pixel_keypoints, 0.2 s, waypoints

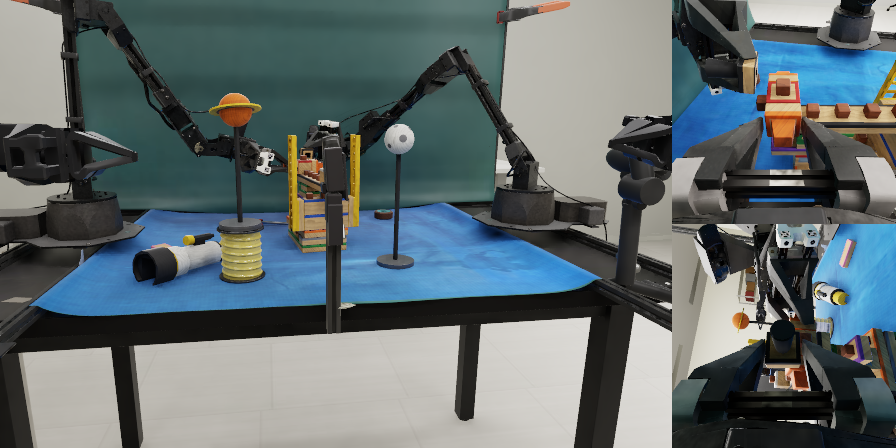R -71 -171 1143, -64 22 -74, -8 93 35, 30. L -106 -134 1094, 92 17 37, 33 21 -92, 31. Camera 274, 0 -98 -22

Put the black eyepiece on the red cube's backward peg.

R498395504467388507467412502 L405398500457417504453414496
